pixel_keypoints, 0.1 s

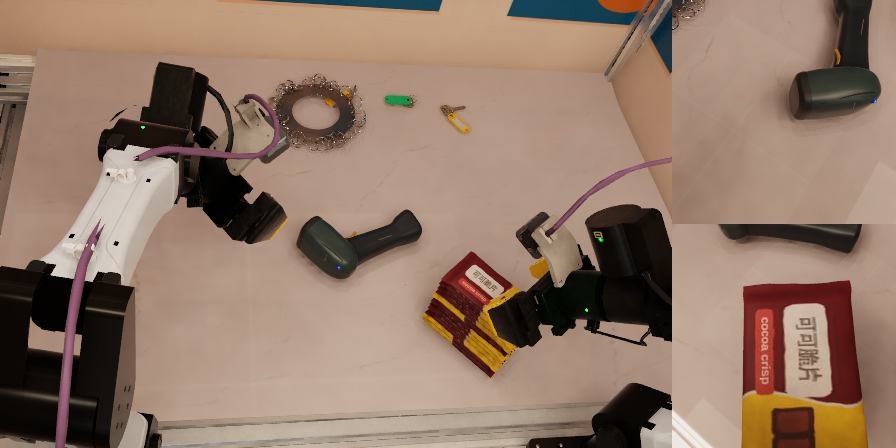R 229 85 883, -58 3 81, 71 -48 52, 92. L -108 -41 886, 44 13 89, 63 66 -40, 93. Camera 887, 14 -58 -80

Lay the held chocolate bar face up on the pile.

R778605480665633486720561486 L358425500443497499390408501
